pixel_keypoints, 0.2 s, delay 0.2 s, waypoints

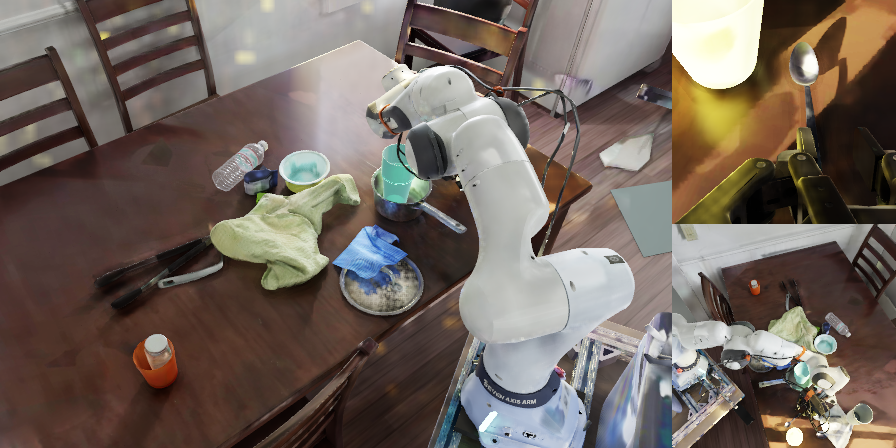R 341 -115 1527, 59 78 21, -56 58 -59, 31. Camera 1060, 1 -69 -72

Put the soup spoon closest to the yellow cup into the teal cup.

R603379502632424503623443500
